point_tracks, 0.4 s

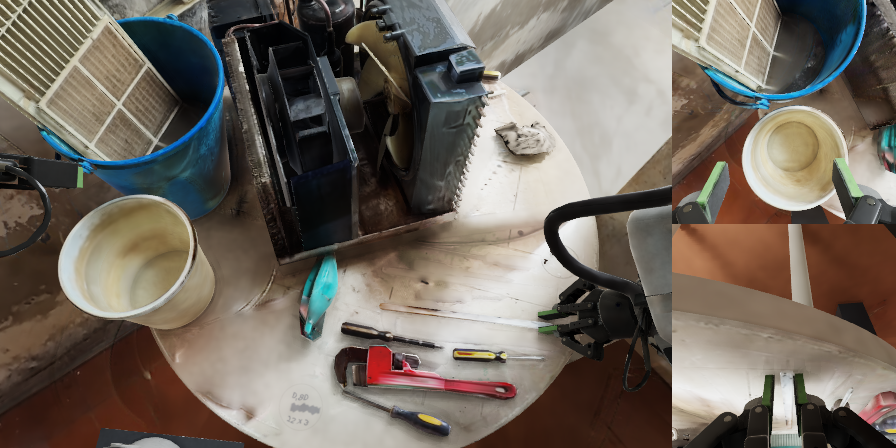R 364 169 809, -48 29 83, -15 90 -40, 21. L -341 -57 548, 8 -4 100, 99 8 -7, 90. Camera 837, -5 -41 -91
0: (616.9, 313.5, 0.709)
1: (548.3, 311.1, 0.817)
2: (549.1, 334.8, 0.801)
10: (-50.4, 166.2, 0.429)
11: (87.1, 178.0, 0.544)
12: (-3.1, 171.5, 0.552)

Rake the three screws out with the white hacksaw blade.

0: (617.8, 314.4, 0.707)
1: (548.8, 318.4, 0.810)
2: (549.3, 330.0, 0.802)
10: (-50.4, 166.2, 0.429)
11: (87.4, 178.0, 0.544)
12: (-3.4, 171.5, 0.552)
